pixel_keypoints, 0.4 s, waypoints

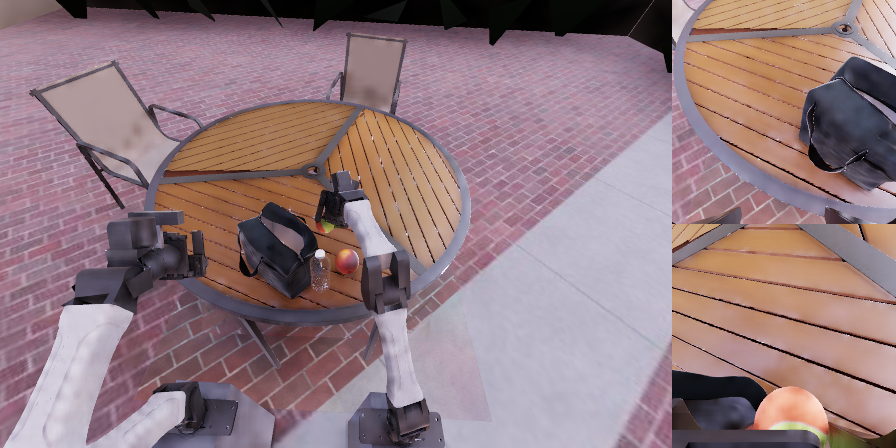R -36 -1 949, -32 8 94, 92 27 29, 62. L -353 98 656, -6 -16 99, 100 -2 6, 74. Camera 883, 3 -64 -76

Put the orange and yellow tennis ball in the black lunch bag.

R477471344463465370473475360 L326589500374560500335562500
